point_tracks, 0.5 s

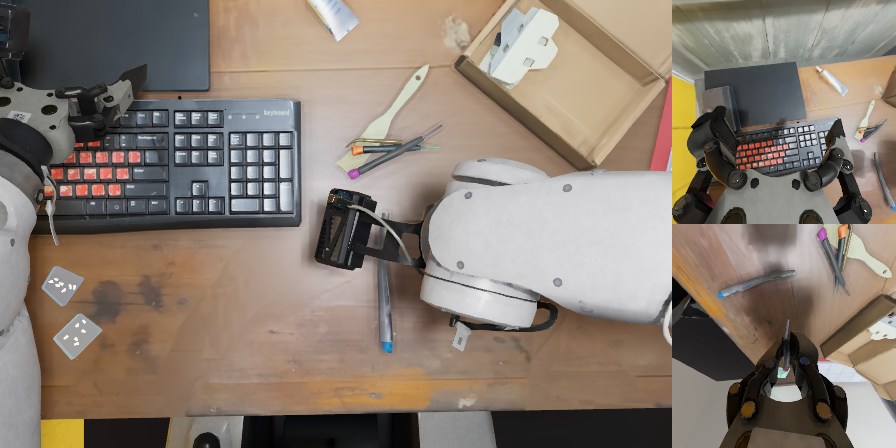R 111 14 723, 2 1 100, 22 -98 0, 7. L -239 -153 655, 15 -77 62, 99 17 -4, 121. Camera 858, -1 -1 -100
0: (465.0, 239.5, 0.603)
1: (443.1, 251.2, 0.723)
2: (448.9, 224.9, 0.723)
10: (17.4, 149.5, 0.581)
11: (148.8, 68.5, 0.653)
12: (-1.3, 44.2, 0.658)

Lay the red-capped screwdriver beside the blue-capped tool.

0: (473.6, 257.5, 0.603)
1: (447.1, 262.7, 0.723)
2: (458.2, 246.3, 0.723)
